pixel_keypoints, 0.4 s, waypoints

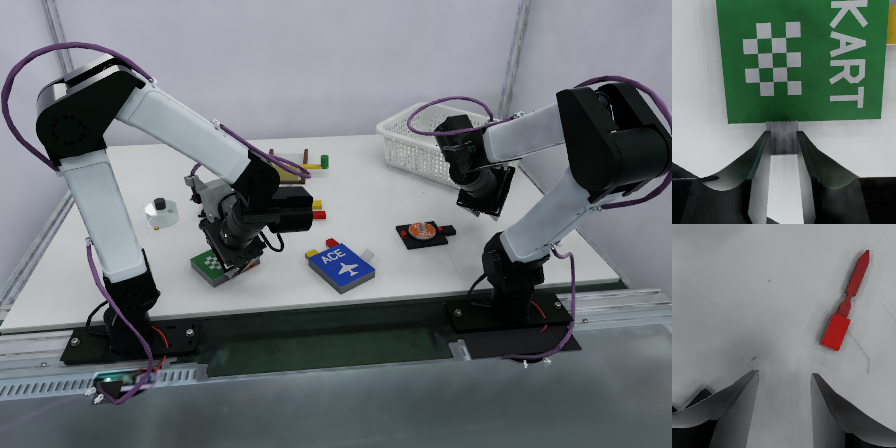R 313 -26 1010, 52 18 83, 79 27 -55, 39. L -192 80 901, -44 35 83, 73 -40 56, 22. Camera 607, 0 -83 -56

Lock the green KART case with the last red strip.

R644472525662473508684489505 L415534500404559497389570503
